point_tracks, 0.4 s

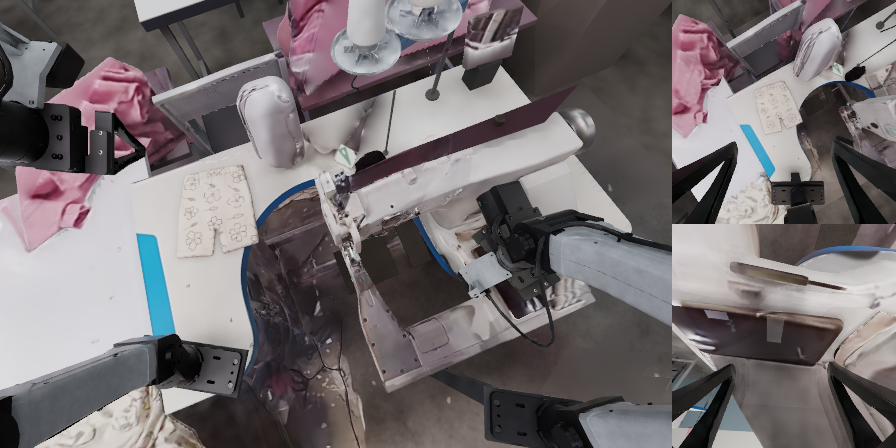R 349 71 616, 41 19 89, -50 -78 39, 98. L -306 -100 398, 11 -11 99, 99 10 -10, 98. Camera 712, -7 -34 -94
0: (517.2, 253.4, 0.508)
1: (532.1, 284.7, 0.593)
2: (489.8, 236.2, 0.639)
10: (-15.5, 128.3, 0.279)
11: (141.8, 150.3, 0.392)
12: (58.5, 143.1, 0.404)

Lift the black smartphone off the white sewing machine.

0: (509.9, 253.8, 0.521)
1: (525.1, 282.3, 0.607)
2: (482.9, 235.7, 0.651)
